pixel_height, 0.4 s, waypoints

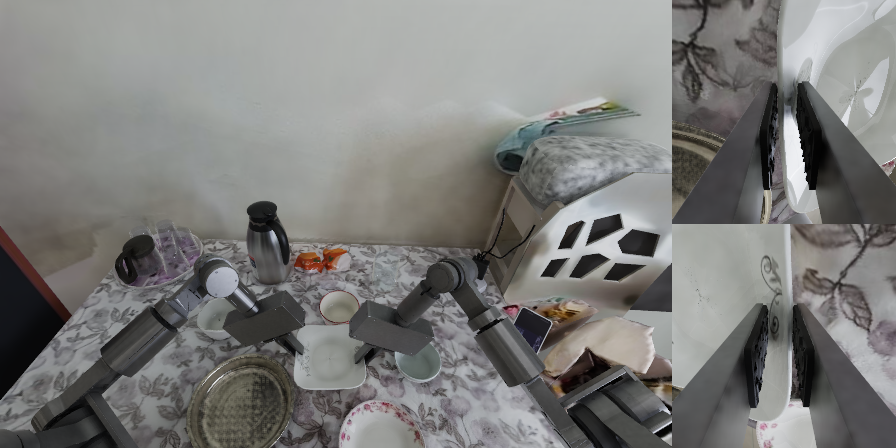R 65 731 420, -44 90 0, 90 44 -2, 13. L -96 729 442, 49 87 -3, 87 -49 -1, 10. Base. Camera 798, 0 61 80, 100 0 0

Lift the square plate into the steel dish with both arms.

R303389075500510500494 L235374077500509500493 B500500500
